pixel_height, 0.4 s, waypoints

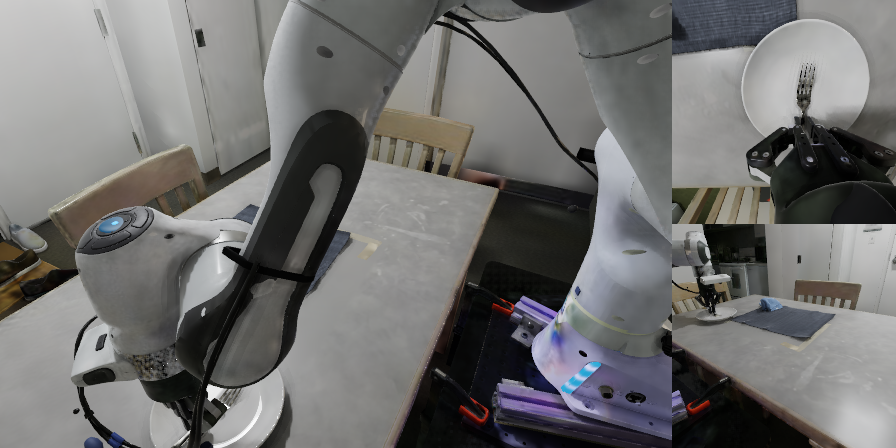R -201 538 280, 0 100 0, 86 0 -51, 17. Camera 569, 0 56 83, 100 0 0

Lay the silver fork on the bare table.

R195414052500501500483
